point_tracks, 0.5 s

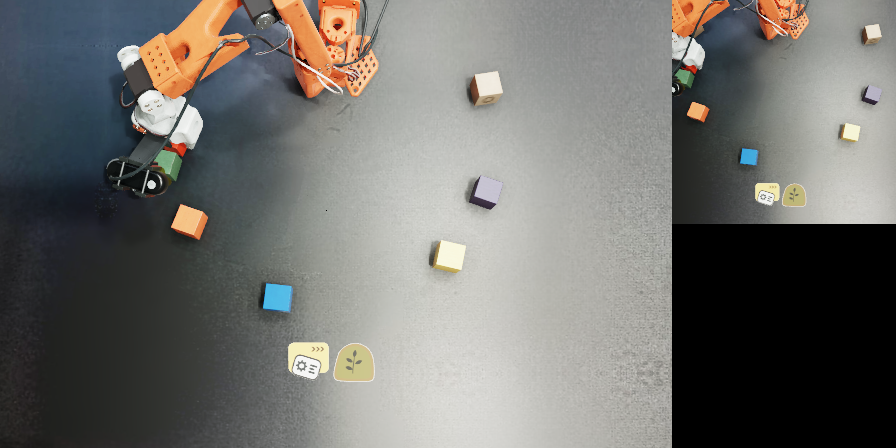R -197 -106 727, -1 23 97, 94 34 -7, 54. Camera 705, 0 -22 -98
0: (147.9, 95.9, 0.610)
1: (149.9, 128.6, 0.729)
2: (204.8, 148.6, 0.724)

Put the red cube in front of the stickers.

0: (151.5, 98.8, 0.619)
1: (152.3, 130.7, 0.738)
2: (206.6, 150.6, 0.733)
